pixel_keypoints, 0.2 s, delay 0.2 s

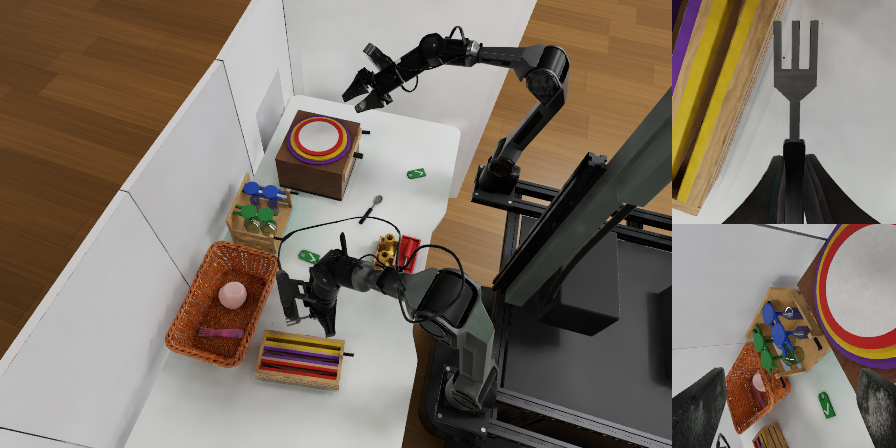R 43 -310 1137, -82 45 37, 48 16 86, 67. L -45 210 1052, -14 54 83, -26 -83 50, 10. Camera 1107, 0 -52 -85

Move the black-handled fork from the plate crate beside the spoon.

R548282513503319518518330518 L495570533488598528489608533
